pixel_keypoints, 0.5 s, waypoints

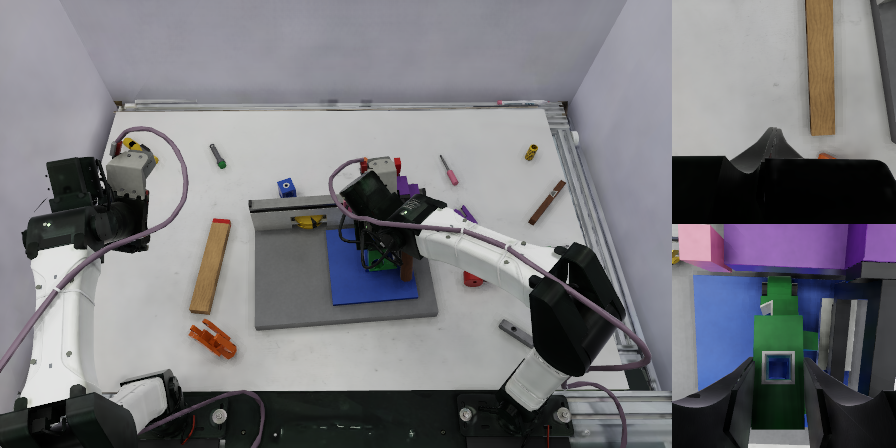R 74 20 961, -7 -13 99, 99 -11 6, 34. L -331 18 865, 9 -13 99, 99 15 -7, 0. Camera 954, 0 -52 -86

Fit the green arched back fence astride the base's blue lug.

R549563514533527508544526506 L273534500
